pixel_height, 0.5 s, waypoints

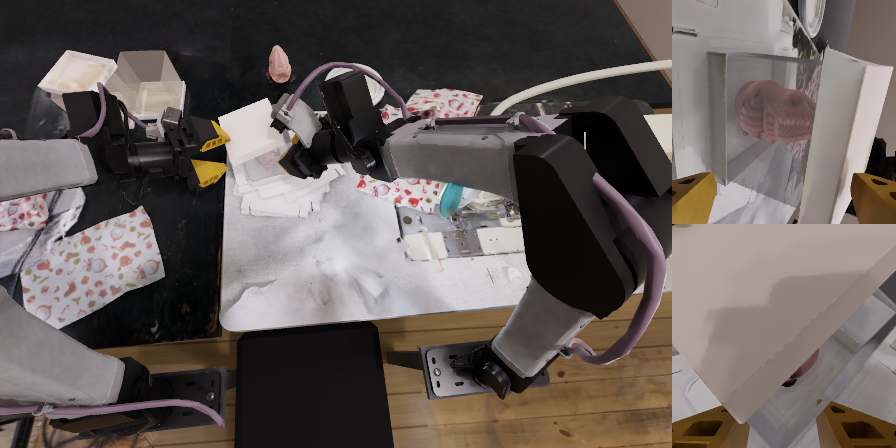R -63 491 350, -71 62 34, 43 -1 90, 32. L -190 485 337, 81 40 43, 33 -92 23, 69. Camera 572, 4 92 38, 100 -5 0

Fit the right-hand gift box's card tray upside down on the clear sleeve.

R290151081500500500499 L218145101505499502499
